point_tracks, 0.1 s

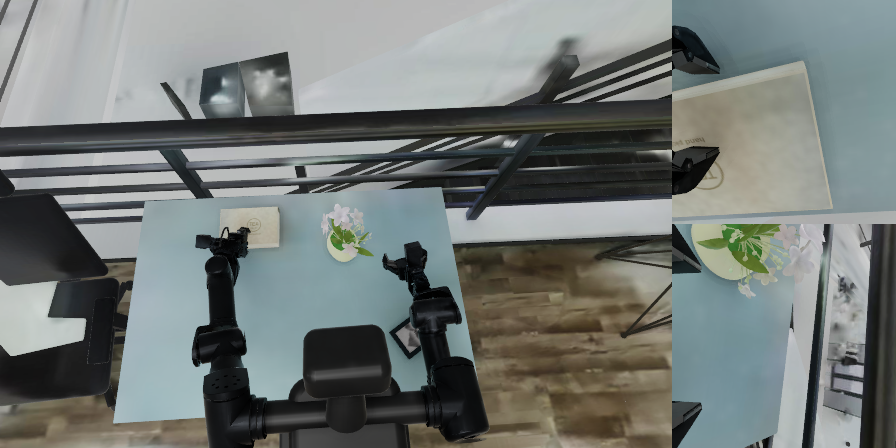R 219 90 1326, -16 -52 84, 98 -21 6, 107. L -341 67 1471, 7 -5 100, 13 -99 -6, 69. Camera 1416, -1 -38 -93
0: (411.6, 272.4, 1.225)
1: (382.3, 254.4, 1.322)
2: (418.1, 246.6, 1.330)
10: (235.4, 244.9, 1.351)
11: (247.3, 230.0, 1.468)
12: (244.5, 253.2, 1.473)

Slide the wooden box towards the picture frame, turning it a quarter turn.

10: (235.7, 245.5, 1.353)
11: (247.5, 230.7, 1.470)
12: (244.7, 254.0, 1.475)
